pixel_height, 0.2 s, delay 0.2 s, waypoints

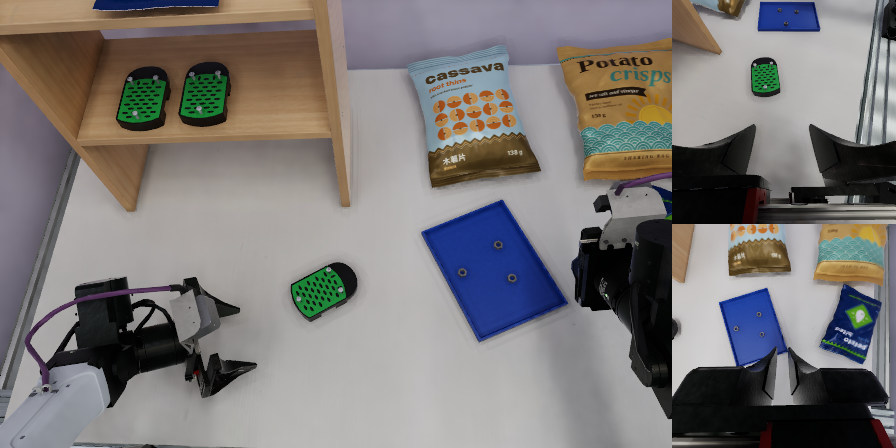R 274 712 297, -5 59 80, 100 0 6, 17. L -201 788 231, 87 38 32, 36 -2 -93, 83. Camera 852, -7 88 46, 100 8 0

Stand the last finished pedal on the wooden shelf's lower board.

R586263140500500500499 L260313081499499501500
